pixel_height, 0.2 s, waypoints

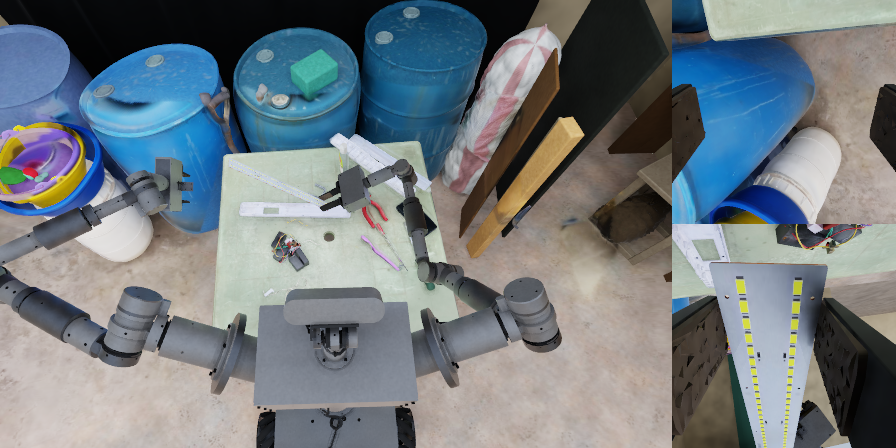R -41 1168 695, -87 47 -18, 12 -16 -98, 38. L -479 1036 668, -1 88 47, -2 47 -88, 75. Camera 1326, 0 89 46, 100 0 0

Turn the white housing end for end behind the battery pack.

R325209095507500456489 L185189290500500500501
